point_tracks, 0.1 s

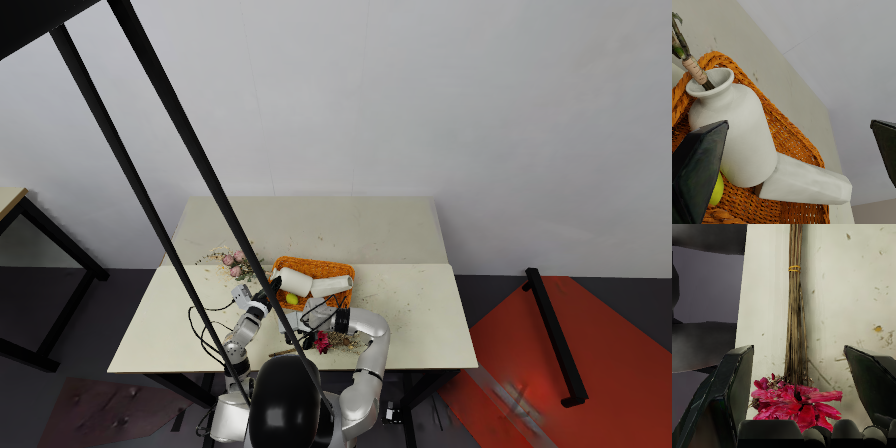R -96 352 921, -23 75 62, -19 -66 73, 55. L -197 184 918, 26 -61 75, 60 -51 -62, 81. Camera 1014, 2 -64 -76
0: (311.8, 316.9, 0.846)
1: (306.1, 350.3, 0.893)
2: (303.3, 327.5, 0.948)
10: (253.6, 316.7, 0.827)
11: (279.9, 277.4, 0.887)
12: (264.4, 290.0, 0.949)

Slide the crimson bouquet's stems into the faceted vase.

0: (311.8, 316.9, 0.846)
1: (306.1, 350.3, 0.894)
2: (303.4, 327.5, 0.948)
10: (250.1, 319.8, 0.834)
11: (280.4, 282.3, 0.880)
12: (265.8, 290.7, 0.951)
